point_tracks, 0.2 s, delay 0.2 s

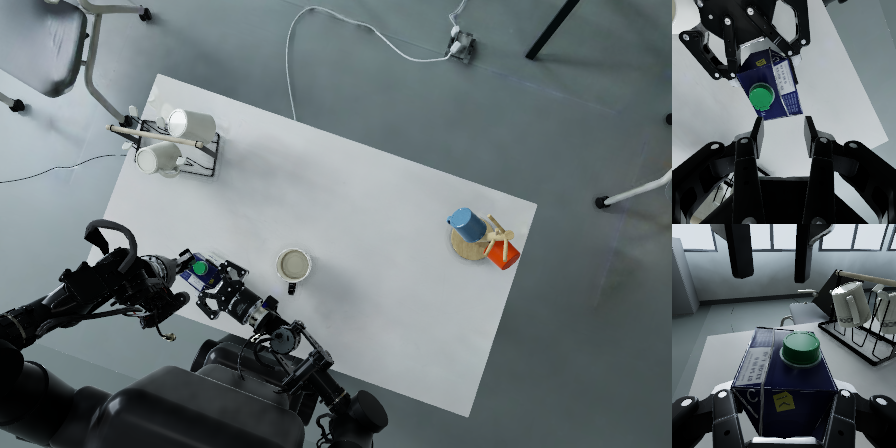R -324 116 1069, -81 -55 21, 57 -82 5, 63. L -348 105 983, 0 7 100, -81 58 -4, 43. Camera 1208, 0 -6 -100
0: (239.2, 301.7, 1.044)
1: (191.0, 286.7, 1.067)
2: (211.1, 258.3, 1.071)
10: (156.6, 274.2, 0.863)
11: (166.4, 280.2, 0.982)
12: (190.2, 263.3, 0.984)

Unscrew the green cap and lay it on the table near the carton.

0: (239.2, 301.8, 1.044)
1: (191.5, 286.1, 1.067)
2: (210.6, 259.1, 1.071)
10: (163.8, 272.6, 0.871)
11: (172.6, 278.9, 0.990)
12: (196.4, 262.0, 0.992)
